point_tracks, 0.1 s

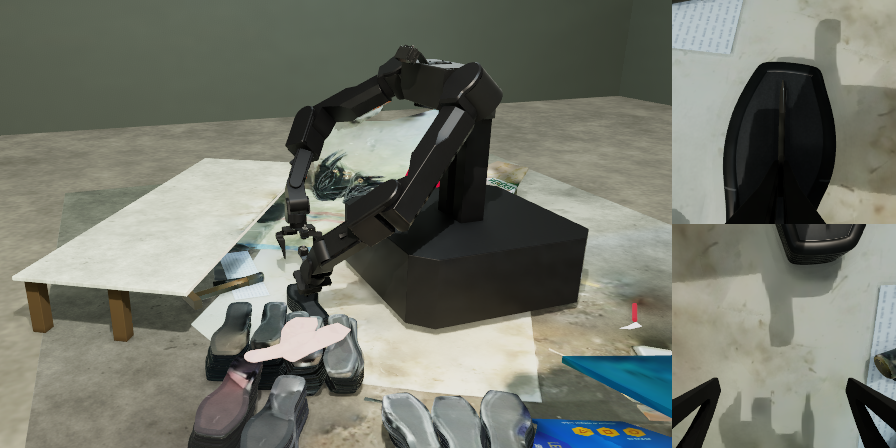R -119 98 2033, 4 98 21, -96 9 -25, 98. L -90 205 1861, -26 56 79, 91 -14 40, 4. Camera 891, 0 -94 -34
0: (297.9, 218.0, 2.008)
1: (317.4, 251.8, 2.048)
2: (282.2, 255.6, 2.019)
10: (315.3, 272.2, 1.766)
11: (309.7, 291.3, 1.865)
12: (302.4, 292.7, 1.856)

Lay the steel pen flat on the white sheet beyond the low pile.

0: (298.0, 218.0, 2.008)
1: (317.6, 251.8, 2.048)
2: (282.0, 255.6, 2.019)
10: (315.5, 269.6, 1.765)
11: (308.5, 289.3, 1.862)
12: (302.4, 290.5, 1.854)
